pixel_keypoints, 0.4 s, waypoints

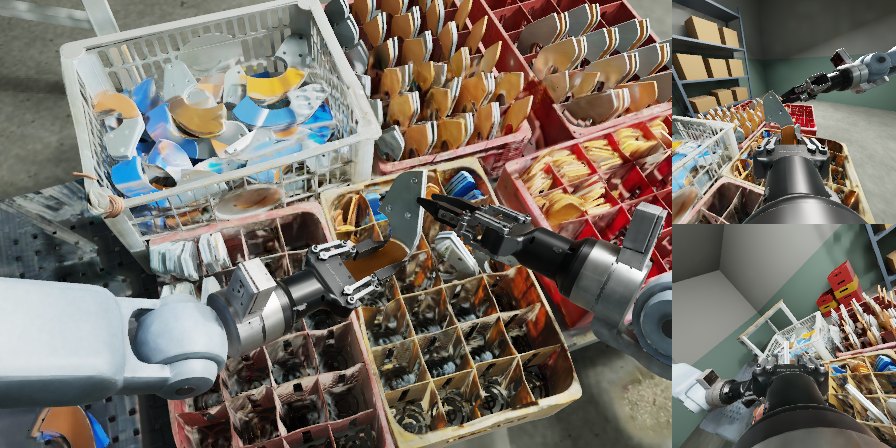R 117 -28 724, -78 -41 47, 57 -16 81, 37. L 73 39 766, 79 -29 54, 54 74 -39, 32. Camera 987, 0 -47 -88

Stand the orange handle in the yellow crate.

R661515525561461522585451525 L482593500561554508552536492
